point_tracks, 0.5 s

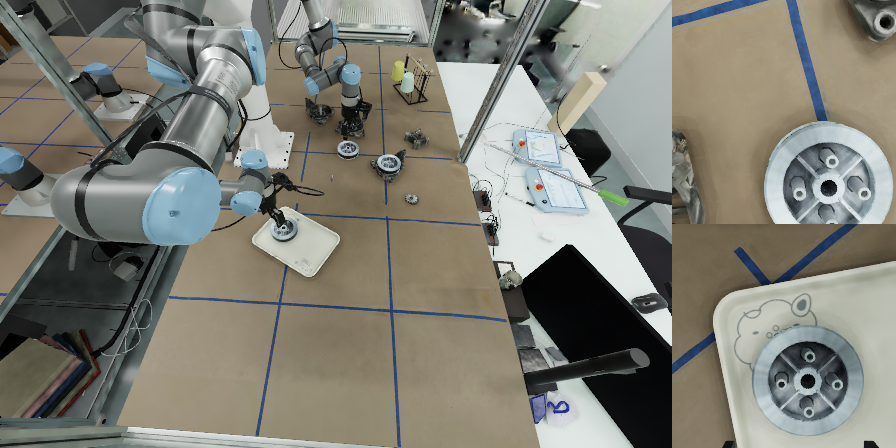R -244 -16 1100, 0 57 82, 72 57 -39, 88. L 60 -446 1423, -1 56 83, -32 78 -54, 87. Camera 1004, 1 -57 -82
0: (266.4, 200.1, 1.001)
1: (263.8, 212.1, 1.121)
2: (281.6, 228.0, 1.079)
10: (349.2, 113.1, 1.324)
11: (344.8, 141.2, 1.395)
12: (351.1, 127.9, 1.452)

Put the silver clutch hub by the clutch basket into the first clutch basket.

0: (266.4, 200.1, 1.001)
1: (263.8, 212.1, 1.121)
2: (281.6, 228.1, 1.079)
10: (349.8, 125.9, 1.341)
11: (345.4, 153.1, 1.410)
12: (351.7, 139.6, 1.468)
